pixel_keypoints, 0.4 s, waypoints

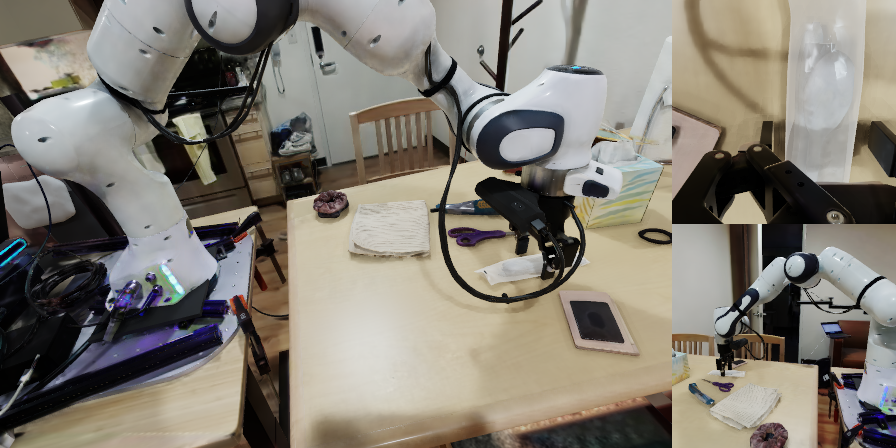R 379 75 629, 16 83 54, -15 -52 84, 72. Camera 471, -17 -83 -53

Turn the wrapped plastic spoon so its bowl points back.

R709410423719528414678481446
